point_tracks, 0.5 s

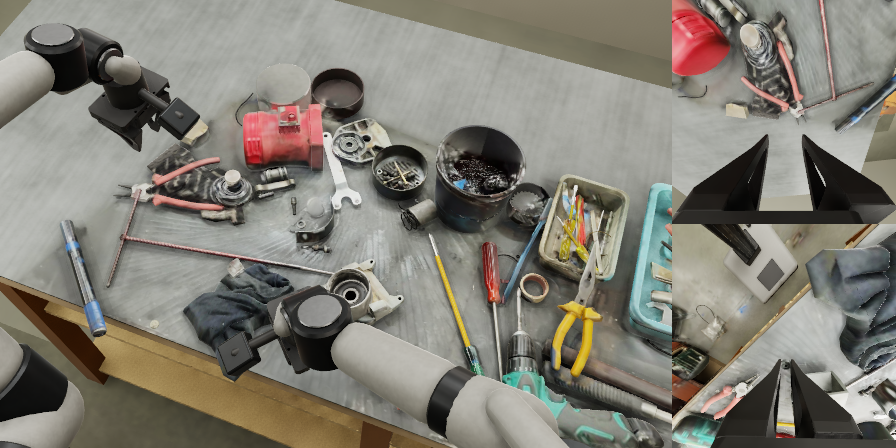R -42 178 943, 0 52 86, -41 -78 47, 11. L -289 -134 1025, 0 52 86, -51 74 -45, 41. Camera 947, 0 -51 -86
0: (302.6, 317.5, 0.840)
1: (310.5, 361.9, 0.936)
2: (301.7, 342.4, 0.950)
10: (122.9, 79.2, 0.923)
11: (131.3, 148.8, 1.012)
12: (156.9, 121.5, 1.039)

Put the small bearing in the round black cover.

0: (301.9, 311.0, 0.834)
1: (309.5, 352.2, 0.933)
2: (303.7, 339.7, 0.942)
10: (122.8, 79.3, 0.923)
11: (130.9, 149.2, 1.012)
12: (157.1, 121.2, 1.039)
